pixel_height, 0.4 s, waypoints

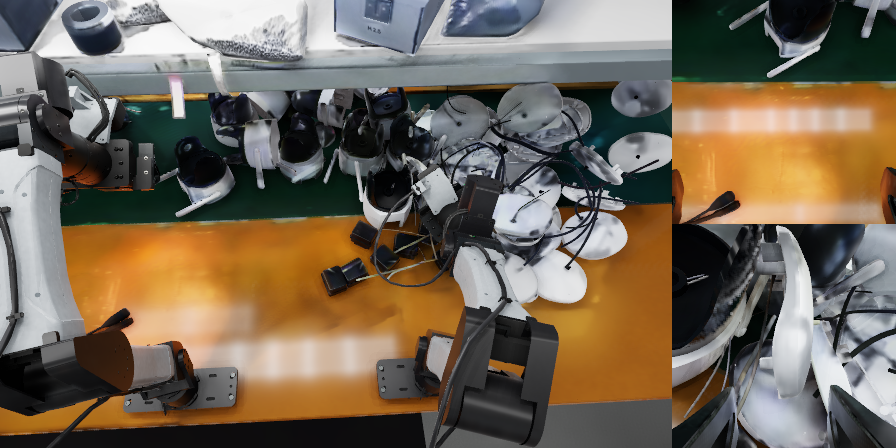R 215 706 482, -9 56 82, 79 -47 40, 47. L -330 521 396, -2 89 45, 100 0 5, 98. Camera 829, 1 86 51, 100 -1 0

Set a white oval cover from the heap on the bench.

R432189104503498503499 L122176308
